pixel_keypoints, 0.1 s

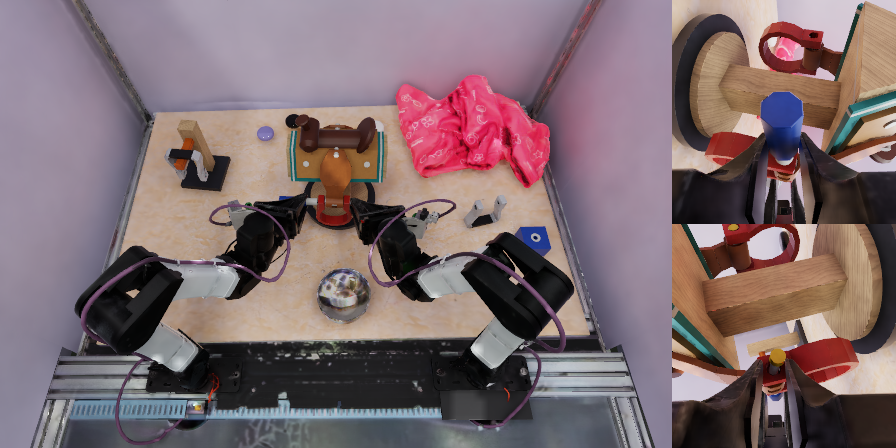R 49 -43 965, -24 -70 67, 0 69 72, 20. L -82 -51 971, 24 -70 67, 0 -69 -72, 22. Camera 951, -3 -49 -87

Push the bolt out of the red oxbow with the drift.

R537529502523461500522483505 L447523501463460506464474497
